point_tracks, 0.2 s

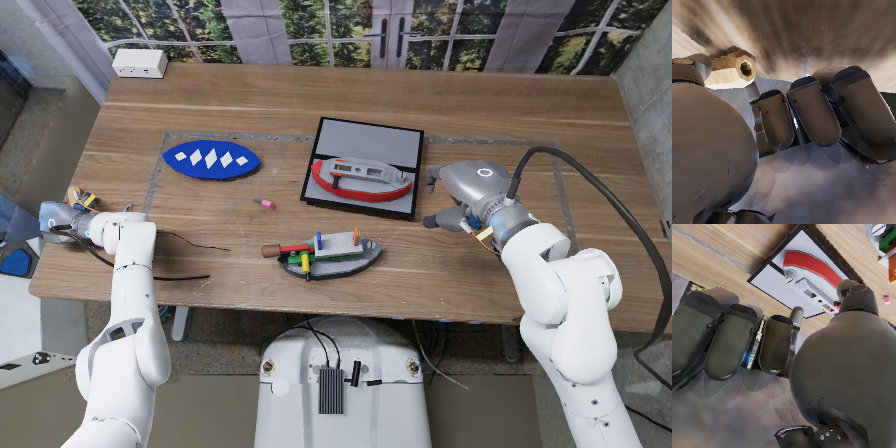R 166 -32 679, -12 27 95, -22 93 -30, 43, tips -71 -138 228, -69 -192 229, -31 -144 132, -12 -150 119, 3 -158 114. L -639 -52 961, -23 -17 96, -92 36 -15, 37, tips -69 142 222, -69 190 223, -29 146 128, -12 151 120, 5 160 111. Camera 855, -2 -42 -91
0: (461.4, 179.0, 0.564)
1: (434.4, 189.3, 0.688)
2: (428.9, 222.3, 0.669)
3: (-0.071, -0.138, 0.228)
4: (-0.069, -0.192, 0.229)
5: (-0.031, -0.144, 0.132)
6: (-0.012, -0.150, 0.119)
7: (0.003, -0.158, 0.114)
10: (53.3, 209.5, 0.846)
11: (64.1, 206.8, 0.957)
12: (87.6, 198.7, 0.965)
13: (-0.069, 0.142, 0.222)
14: (-0.069, 0.190, 0.223)
15: (-0.029, 0.146, 0.128)
16: (-0.012, 0.151, 0.120)
17: (0.005, 0.160, 0.111)

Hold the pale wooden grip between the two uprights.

0: (461.4, 179.0, 0.564)
1: (434.5, 189.0, 0.688)
2: (428.9, 222.8, 0.669)
3: (-0.070, -0.138, 0.228)
6: (-0.012, -0.150, 0.120)
10: (54.2, 209.6, 0.849)
11: (65.6, 206.6, 0.960)
12: (87.7, 199.0, 0.968)
16: (-0.012, 0.151, 0.121)
